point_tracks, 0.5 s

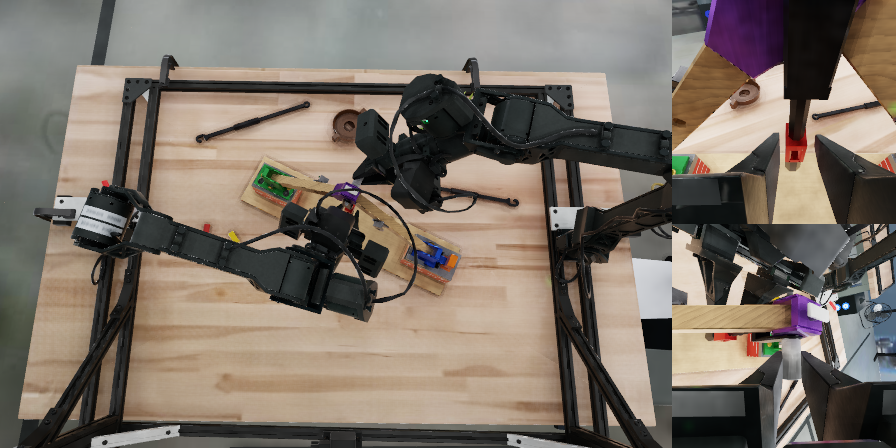R 42 -76 698, -75 26 61, -65 -43 -62, 12. L 21 -19 781, 38 -65 66, 90 43 -10, 24. Camera 913, 0 -23 -97
0: (429.0, 148.8, 0.625)
1: (368.7, 181.3, 0.708)
2: (356.2, 171.1, 0.688)
10: (320.7, 260.4, 0.701)
11: (359.3, 218.5, 0.778)
12: (336.9, 207.8, 0.783)

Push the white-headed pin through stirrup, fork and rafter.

0: (429.8, 149.3, 0.628)
1: (366.2, 180.1, 0.704)
2: (358.7, 173.4, 0.692)
10: (316.6, 267.0, 0.691)
11: (356.1, 223.9, 0.768)
12: (333.4, 213.1, 0.773)
